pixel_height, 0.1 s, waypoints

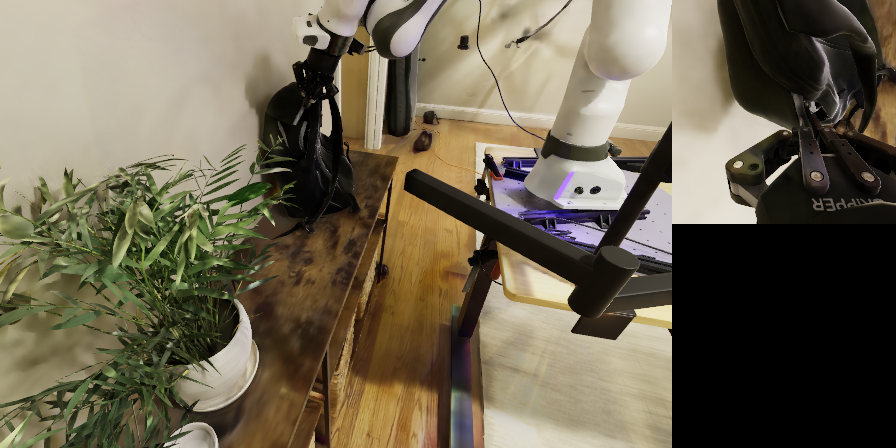R -77 297 899, -36 88 30, 81 46 -36, 6. Camera 656, 0 62 79, 100 0 0

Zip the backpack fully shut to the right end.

R303085393476519504494
